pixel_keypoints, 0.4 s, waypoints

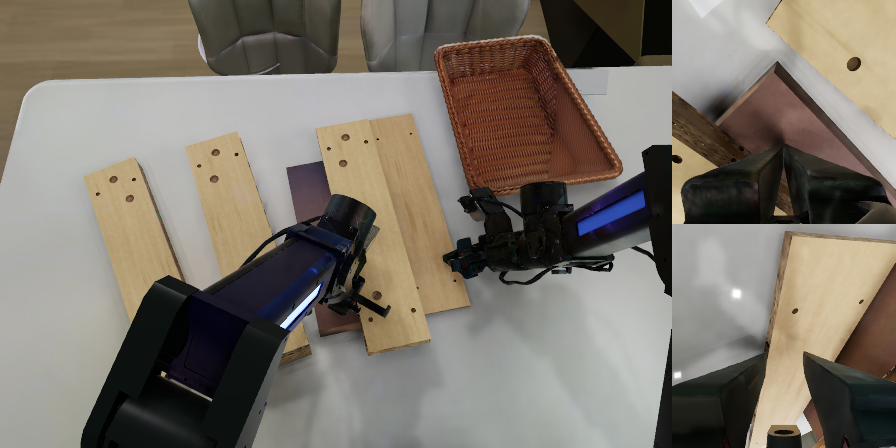R 198 56 823, -53 12 84, -83 16 -54, 27. L 0 103 752, 8 27 96, -86 -47 21, 0. Camera 800, 0 -39 -92

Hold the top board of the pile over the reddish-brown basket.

R677558488626571484608578486 L491589520492604516504614516
